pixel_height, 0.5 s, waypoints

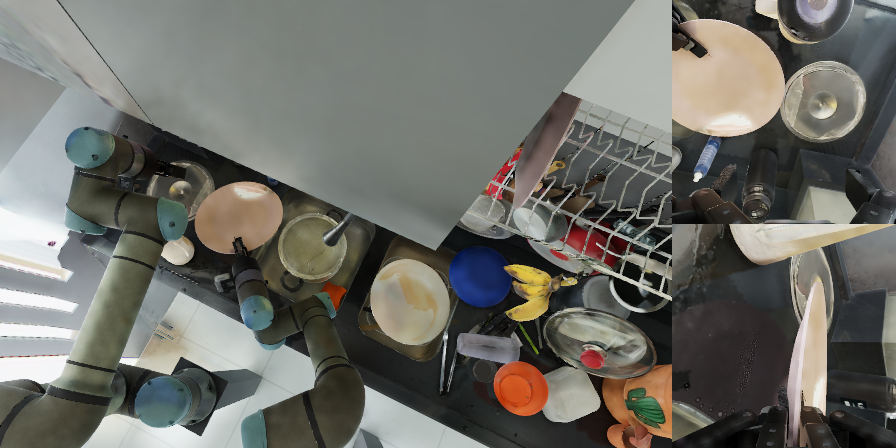R -287 1271 342, -32 56 76, -15 -83 54, 6. L -428 1022 461, 7 96 29, -97 0 23, 87. Camera 1358, 0 95 30, 100 0 0

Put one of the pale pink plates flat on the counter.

R228230070500500500494 L165170336500500500499
